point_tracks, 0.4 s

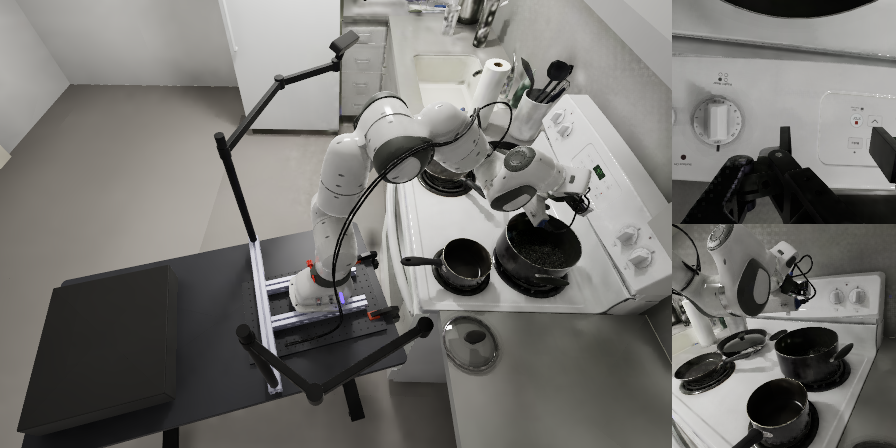R 712 -63 1009, 82 27 51, -13 -77 62, 61. Camera 1004, 0 -60 -80
0: (562.3, 188.7, 0.948)
1: (590.9, 212.6, 0.983)
2: (574.7, 192.1, 1.034)

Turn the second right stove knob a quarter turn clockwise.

0: (570.3, 205.9, 0.921)
1: (604.4, 229.8, 0.944)
2: (590.0, 206.9, 0.993)
